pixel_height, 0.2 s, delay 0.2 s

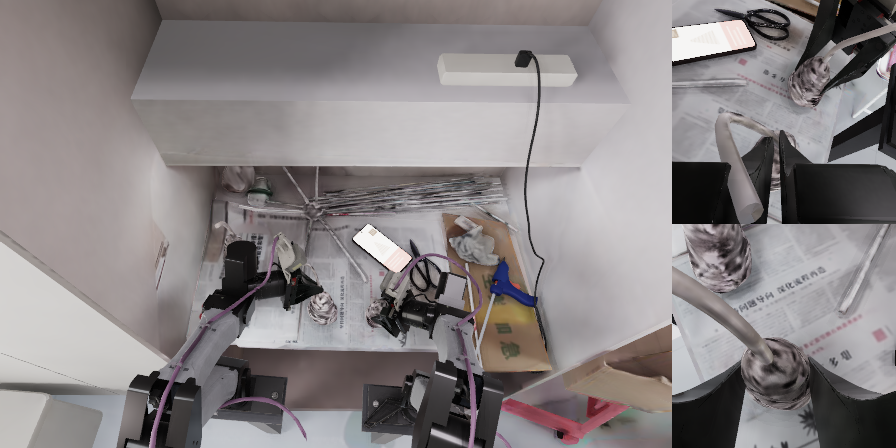R 114 918 326, -78 46 42, 48 1 88, 50. L -31 840 349, 93 25 26, 32 -23 -92, 4. Camera 977, 1 85 53, 100 -1 0

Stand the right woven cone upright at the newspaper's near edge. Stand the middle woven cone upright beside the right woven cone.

R379310058499499501459 L319290133501505499496
